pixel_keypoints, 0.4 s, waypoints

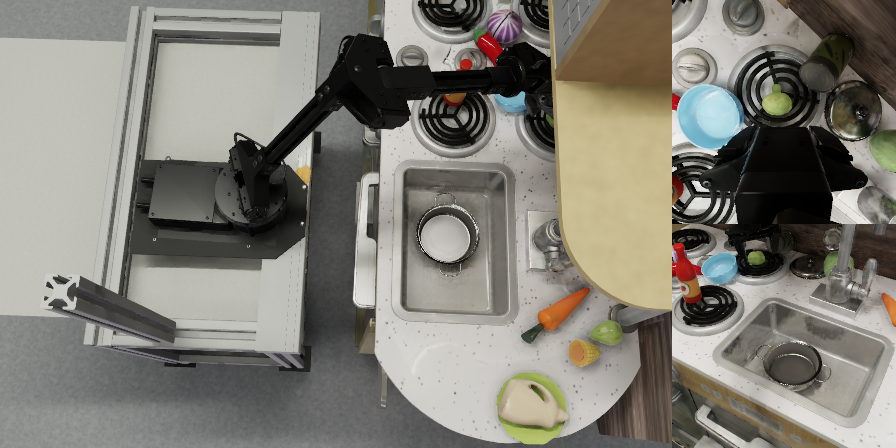R 324 -157 955, 28 20 94, 60 72 -34, 49. Camera 1019, 0 -27 -96

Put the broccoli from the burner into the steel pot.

R726284508705307508741352507
